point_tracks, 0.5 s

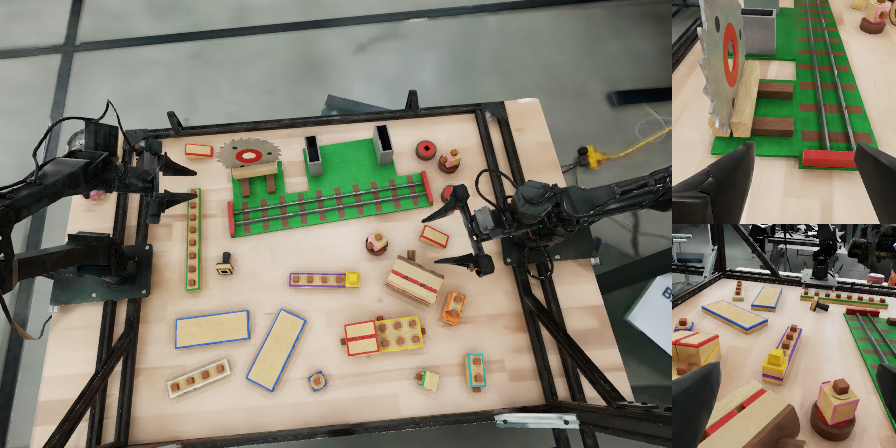R 194 32 781, -96 27 11, -22 -93 29, 80. L -321 -87 874, 89 4 46, 16 91 -39, 53. Camera 890, -2 -36 -93
0: (494.7, 224.2, 0.767)
1: (441.5, 264.5, 0.766)
2: (426.6, 217.0, 0.795)
10: (130.2, 179.9, 0.818)
11: (191.6, 199.3, 0.859)
12: (191.0, 170.7, 0.888)

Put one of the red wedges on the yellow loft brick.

10: (121.9, 134.2, 0.875)
11: (175.5, 163.9, 0.936)
12: (177.5, 138.0, 0.964)
